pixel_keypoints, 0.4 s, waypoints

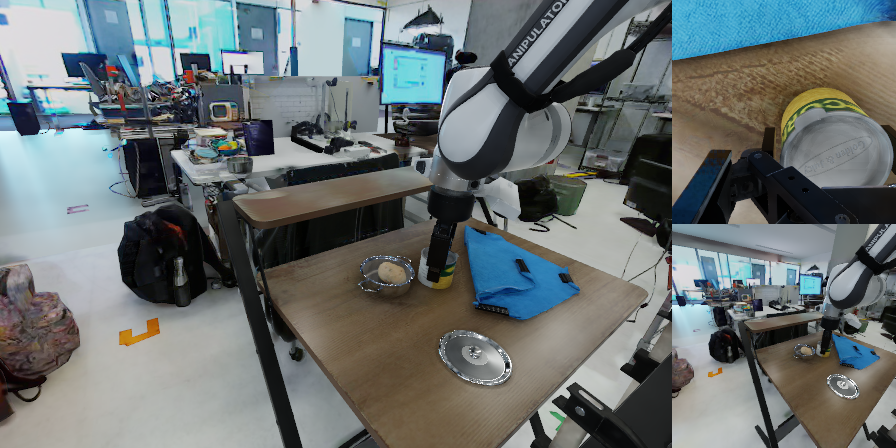R 193 86 625, -5 90 43, -41 37 -83, 73. Camera 361, 4 -90 -43

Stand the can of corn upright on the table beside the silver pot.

R612481500602559469598575534
